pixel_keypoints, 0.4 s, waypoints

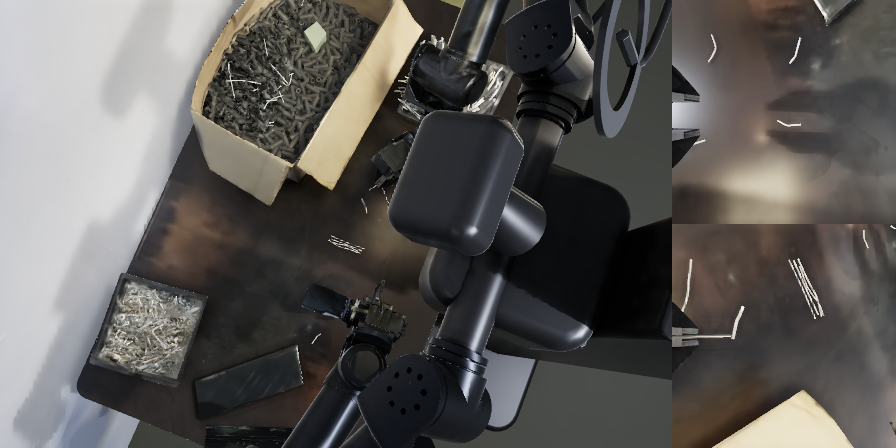R 101 -94 1347, -44 46 77, -62 -78 11, 2. L 64 194 1257, -1 17 99, 36 -92 16, 21. Camera 1356, 0 -17 -99

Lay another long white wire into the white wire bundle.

R591386518553436504550428504 L536644500536629500527661500
